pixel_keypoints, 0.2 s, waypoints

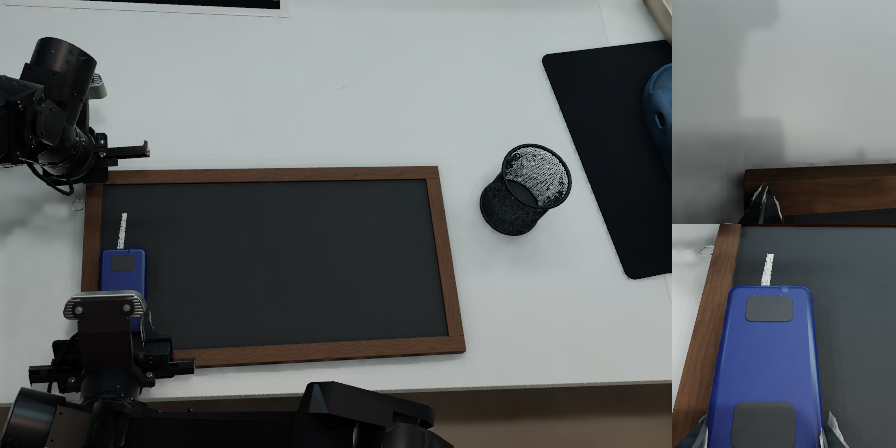R -247 116 834, -14 -54 83, 99 -2 16, 52. L -303 -63 902, -4 16 99, 100 -7 5, 0. Camera 869, 14 -38 -91

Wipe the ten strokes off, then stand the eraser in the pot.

R275712518273607521301606514 L228391509266429507250431507
